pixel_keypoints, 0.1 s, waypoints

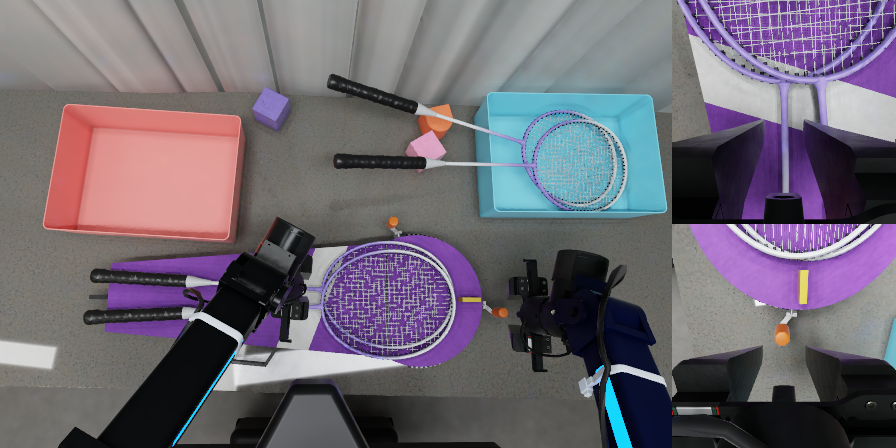R 306 154 752, -4 16 99, 1 -99 16, 42. L -56 111 757, 22 18 96, -8 98 -17, 29. Camera 897, 3 -17 -98

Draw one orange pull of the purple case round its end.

R709637501675658501674608501 L445590502467614502468576501
